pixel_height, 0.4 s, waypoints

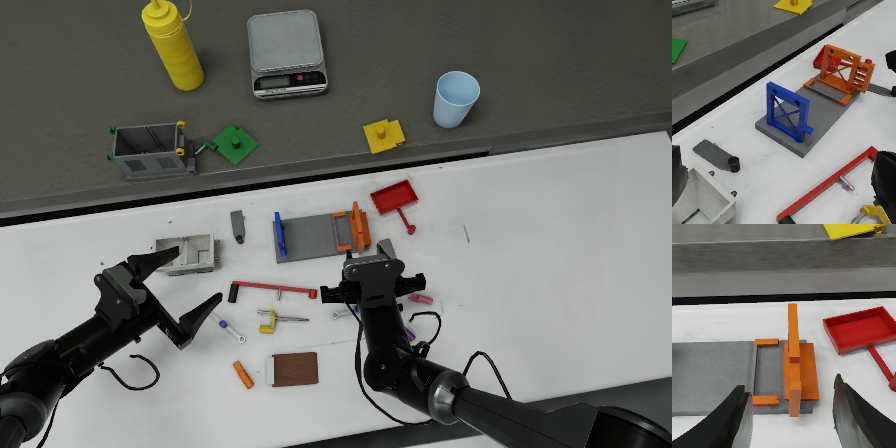R 47 688 228, -13 48 86, 99 2 14, 42. L -221 648 180, 66 36 66, 71 0 -70, 98. Camera 794, 0 92 38, 100 0 0

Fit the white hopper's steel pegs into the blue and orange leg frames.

R367260094498500497501 L192278145500500500501
